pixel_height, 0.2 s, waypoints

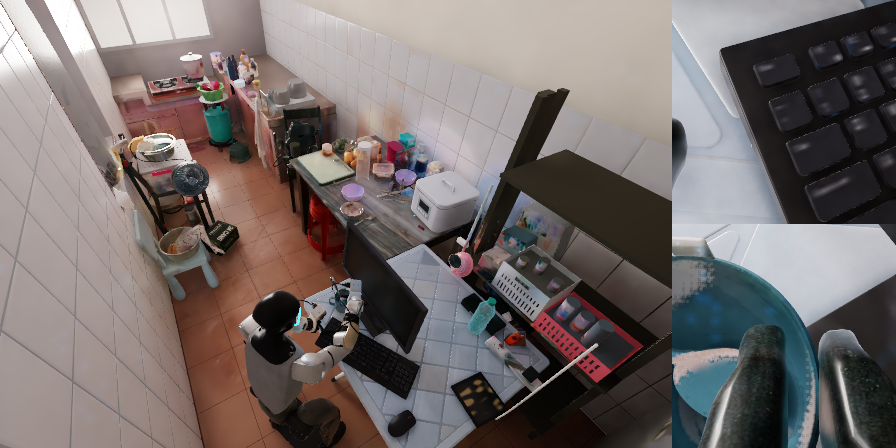R 71 1259 857, -4 69 72, 100 9 -3, 10. L -38 1291 738, 72 61 33, 53 -17 -83, 81. Camera 1364, 0 68 73, 100 0 0

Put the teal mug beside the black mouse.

R352297105500501500490 L327324073499501500501
